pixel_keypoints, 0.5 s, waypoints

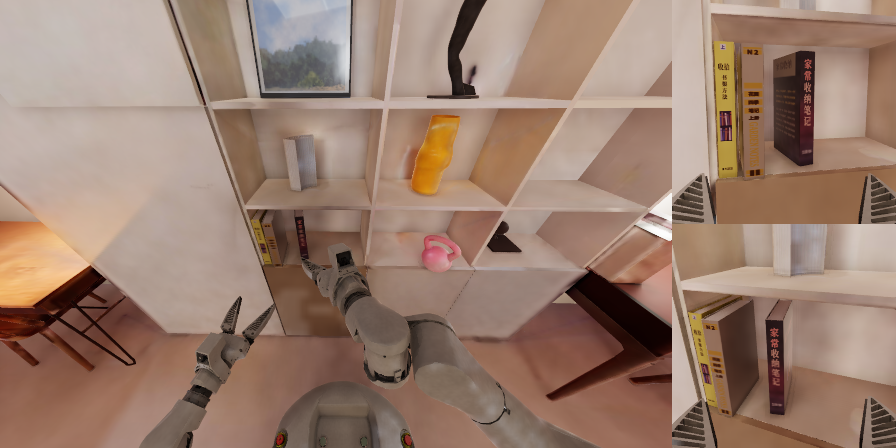R -39 97 580, -33 -23 91, 93 -21 29, 119. L -279 278 657, 21 -55 81, 98 12 -17, 119. Base. Camera 717, 0 -81 -59

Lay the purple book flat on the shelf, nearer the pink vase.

R500574500467555502507538498 L398672500 B524496497
